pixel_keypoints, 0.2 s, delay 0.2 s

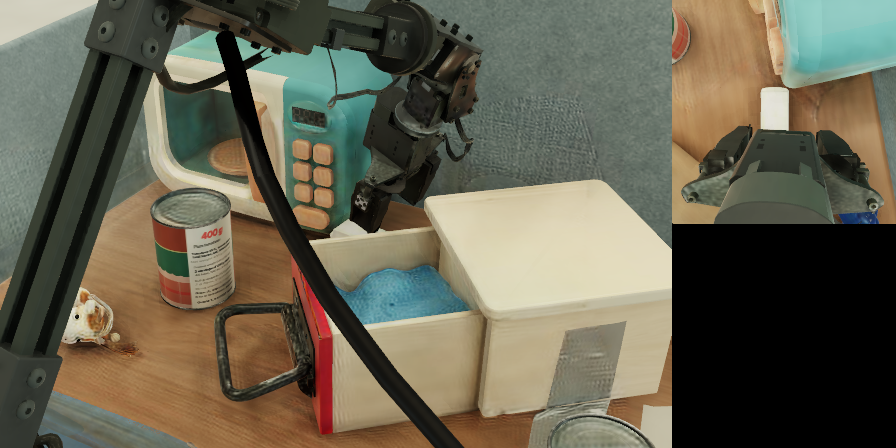R 45 -17 712, -23 69 69, 62 -44 65, 51. Camera 418, 0 -85 -52

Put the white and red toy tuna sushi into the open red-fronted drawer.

R589350528522537523568484523
